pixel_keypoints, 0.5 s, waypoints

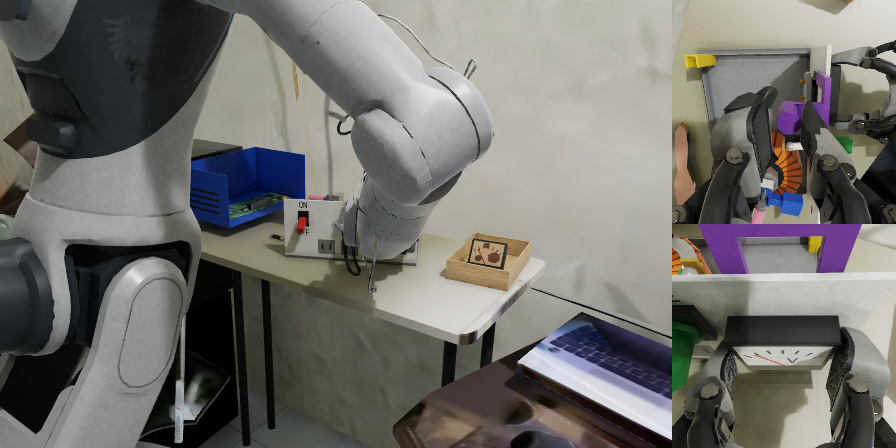R 103 23 1119, 15 9 98, 99 6 -16, 70. L 113 -93 1130, 42 88 22, -18 32 -93, 16. Camera 445, 0 -95 -32

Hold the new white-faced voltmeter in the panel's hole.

R549510500532515500575520500 L533360507558447513558444500
